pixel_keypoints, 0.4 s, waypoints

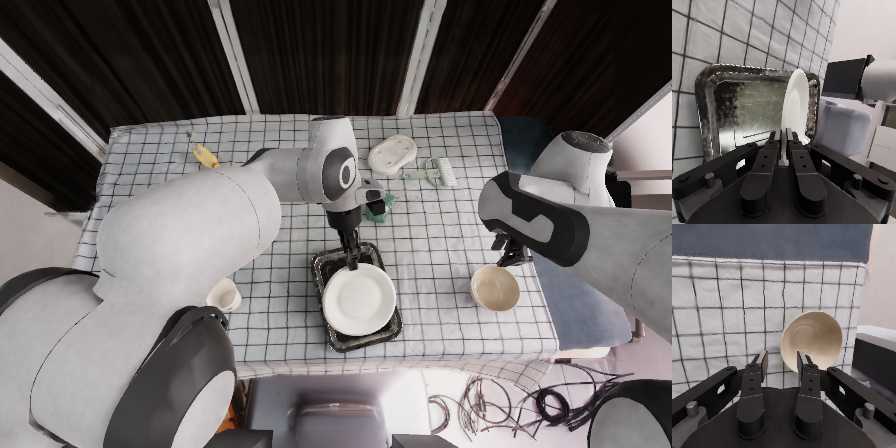R 382 68 774, 0 59 80, 2 80 -59, 36. L 37 88 773, 15 86 49, 21 46 -86, 5. Camera 854, 0 -41 -91

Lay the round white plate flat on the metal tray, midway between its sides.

R687497500660527503668561497 L506488567513553570512547561
